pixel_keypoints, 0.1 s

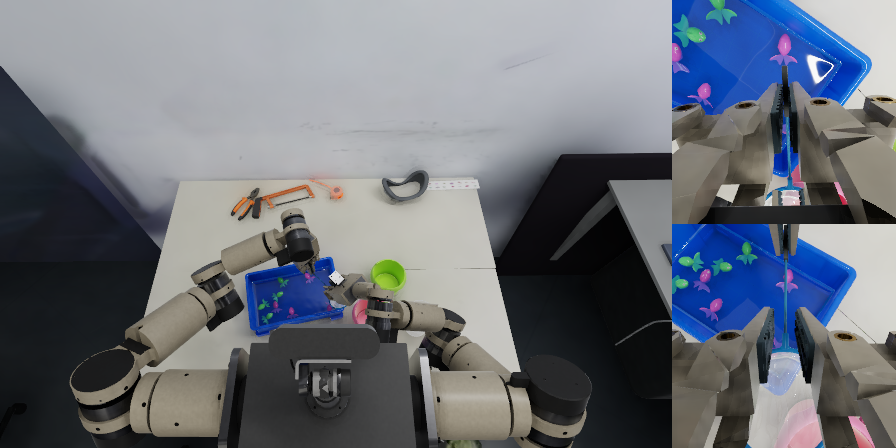R -18 188 1146, -39 10 92, 71 -61 36, 15. L -80 143 1193, 8 51 86, 71 -64 31, 4. Camera 1241, -2 -52 -85

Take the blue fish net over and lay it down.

R509596504491597505497589502 L469543500476566499473571501
